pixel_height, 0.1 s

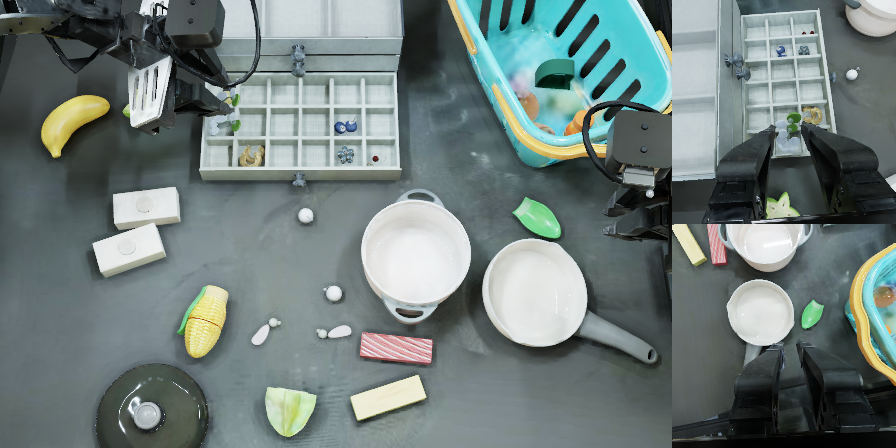R 271 704 278, -45 89 7, 16 0 99, 11. L -118 766 449, 65 76 1, -1 2 -100, 24. Camera 850, 1 93 36, 100 -1 0

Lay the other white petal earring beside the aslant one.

R614221146500500500499 L219101072498499503476
